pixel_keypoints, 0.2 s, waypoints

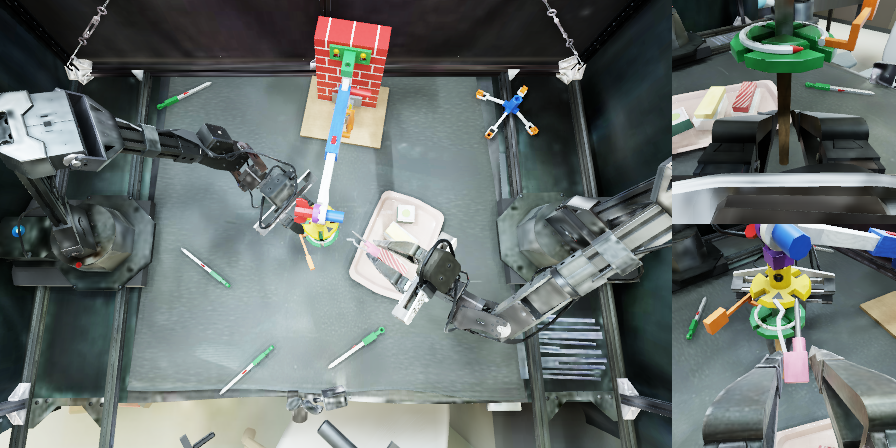R 65 45 666, -80 -46 40, 56 -81 19, 15. L -29 22 788, 72 69 12, -67 73 -17, 10. Camera 877, 1 -23 -97

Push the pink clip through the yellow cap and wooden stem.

R604596500535547502543533498 L441451509482519511489509508
